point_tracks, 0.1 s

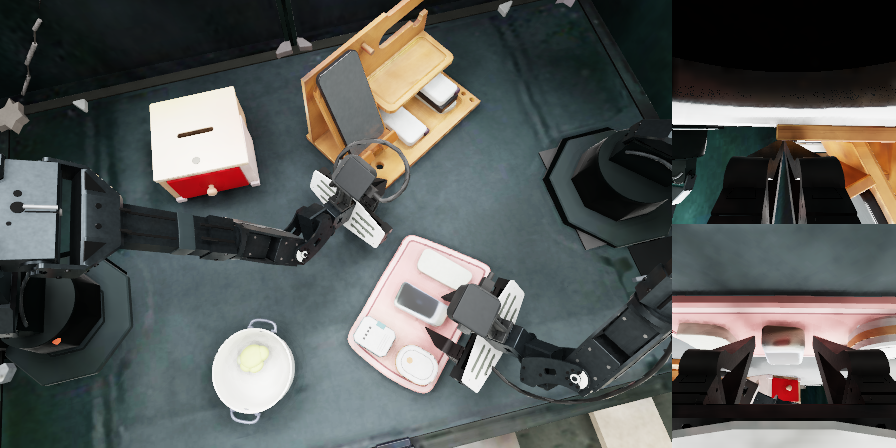R 157 137 620, -57 -12 81, -52 82 -25, 51. L 78 -68 697, 68 -49 54, -70 -66 27, 0. Camera 665, -5 -32 -95
0: (513.9, 343.6, 0.523)
1: (450.8, 294.8, 0.629)
2: (429.2, 335.8, 0.612)
10: (333.6, 218.5, 0.631)
11: (377.8, 180.3, 0.699)
12: (386.4, 187.8, 0.694)

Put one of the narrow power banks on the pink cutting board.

0: (522.2, 340.4, 0.500)
1: (456.0, 289.4, 0.606)
2: (432.7, 333.2, 0.589)
10: (329.0, 222.7, 0.649)
11: (370.4, 186.9, 0.723)
12: (378.8, 194.2, 0.718)
